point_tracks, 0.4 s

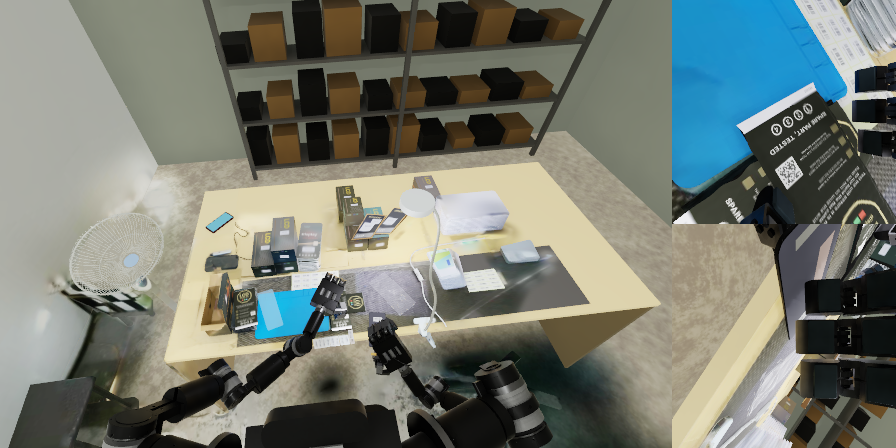R 174 456 1342, 11 -9 99, -5 99 10, 7, tips -109 -71 127, -90 -88 118, -62 -99 114, -40 -117 107. L -2 358 1412, -11 69 71, -29 -71 65, 89, tips -108 50 141, -141 152 133, -115 171 136, -90 190 128. Camera 1317, -3 -68 -73
0: (378.4, 347.0, 1.223)
1: (378.0, 330.3, 1.340)
2: (377.6, 336.5, 1.343)
3: (-0.109, -0.071, 0.127)
4: (-0.090, -0.088, 0.118)
5: (-0.062, -0.099, 0.114)
6: (-0.040, -0.117, 0.107)
10: (338.7, 290.7, 1.326)
11: (332.1, 295.1, 1.447)
12: (339.2, 316.8, 1.376)
13: (-0.108, 0.050, 0.141)
14: (-0.141, 0.152, 0.133)
15: (-0.115, 0.171, 0.136)
16: (-0.090, 0.190, 0.128)

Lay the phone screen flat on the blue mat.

0: (378.3, 347.1, 1.221)
1: (377.7, 330.7, 1.338)
2: (377.4, 336.4, 1.341)
3: (-0.109, -0.072, 0.125)
4: (-0.092, -0.089, 0.115)
5: (-0.063, -0.100, 0.116)
6: (-0.040, -0.117, 0.108)
10: (338.7, 290.7, 1.321)
11: (331.3, 293.3, 1.447)
12: (339.8, 319.0, 1.364)
13: (-0.108, 0.044, 0.143)
14: (-0.155, 0.167, 0.130)
15: (-0.131, 0.190, 0.131)
16: (-0.103, 0.208, 0.124)
